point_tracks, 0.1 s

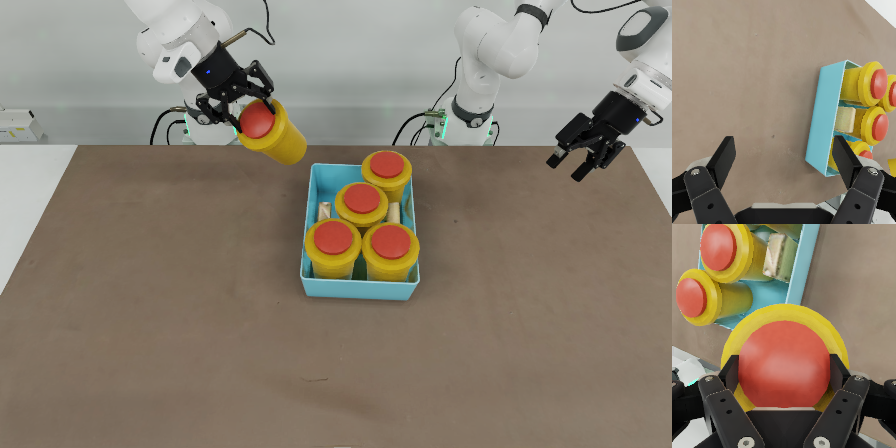R -159 -209 876, 46 55 70, -88 41 25, 76. L 441 -99 852, -51 73 46, -81 -23 -53, 88. Camera 868, 1 -59 -81
0: (218.4, 72.7, 0.792)
1: (277.0, 108.7, 0.864)
2: (237.4, 131.0, 0.888)
10: (610.7, 121.7, 0.797)
11: (546.4, 164.8, 0.823)
12: (576.2, 181.1, 0.880)

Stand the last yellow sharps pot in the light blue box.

0: (259.8, 51.2, 0.789)
1: (301.6, 100.6, 0.864)
2: (277.9, 115.3, 0.859)
10: (610.6, 121.7, 0.797)
11: (546.4, 164.7, 0.823)
12: (576.2, 181.1, 0.880)
